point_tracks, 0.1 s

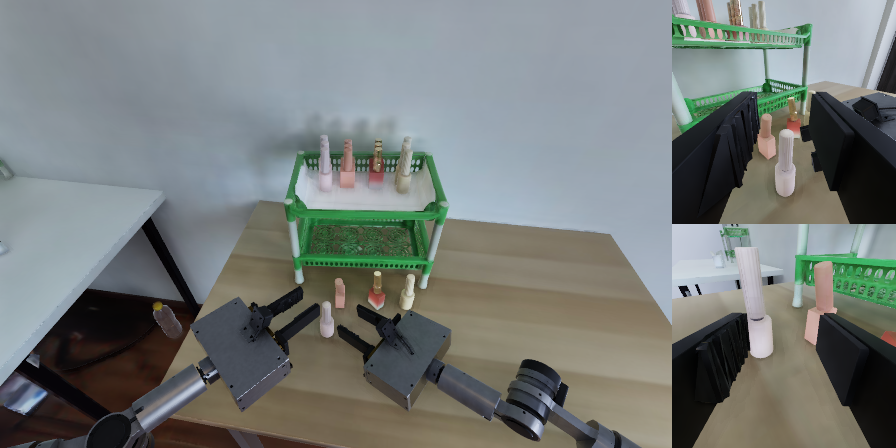R 35 192 619, -74 -26 62, 66 -51 56, 49. L -55 137 545, 74 -42 52, 67 50 -55, 35. Base. Head 0 42. Camera 613, 0 -74 -67
0: (408.6, 355.3, 0.544)
1: (342.7, 335.5, 0.600)
2: (364.9, 311.2, 0.638)
10: (240.5, 348.5, 0.482)
11: (314.0, 315.2, 0.530)
12: (294.0, 294.6, 0.560)
base: (0.000, 0.000, 0.000)
head: (0.000, 0.732)

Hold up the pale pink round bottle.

0: (407.6, 356.1, 0.544)
1: (341.5, 337.5, 0.599)
2: (363.4, 312.6, 0.638)
10: (238.6, 346.9, 0.482)
11: (312.8, 315.0, 0.529)
12: (294.1, 294.5, 0.559)
